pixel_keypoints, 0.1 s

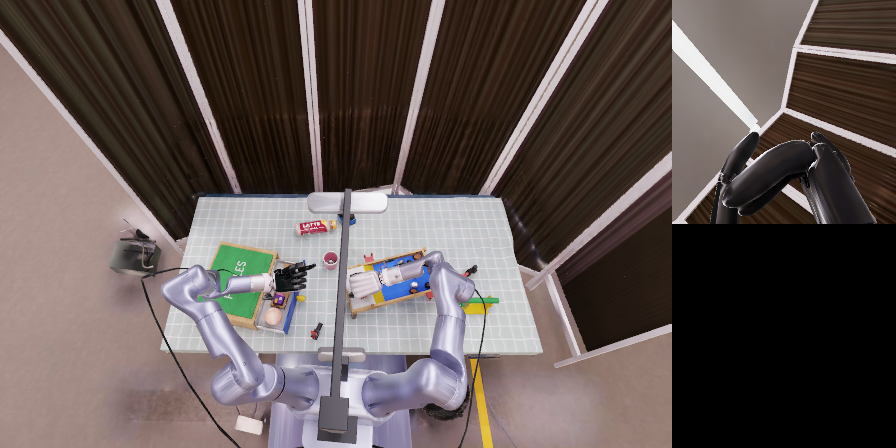R 85 235 1298, 0 51 86, -90 38 -22, 25, tips -29 94 109, -49 114 133, -43 80 79, -55 82 65, -70 76 55. L -91 133 1158, 60 -75 -28, 56 14 82, 49, tips 29 88 120, 51 124 139, 44 69 83, 55 73 67, 70 70 57. Camera 1348, -1 -51 -86

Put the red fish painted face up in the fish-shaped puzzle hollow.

R525572483526592482521594486i500500500l500500500 L458604516486566519470565513t500500500i500500500
